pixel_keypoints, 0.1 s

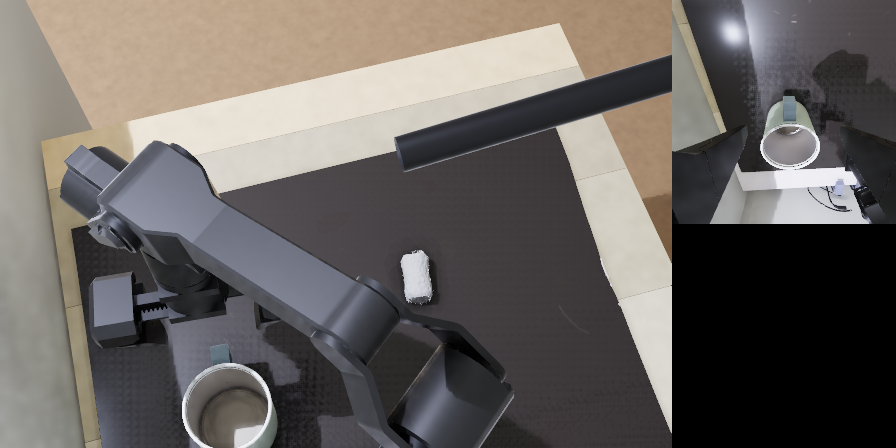R -120 101 803, 3 51 86, 98 -16 6, 86. Camera 927, 0 -41 -91

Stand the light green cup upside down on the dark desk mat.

R349586500321690499430660495
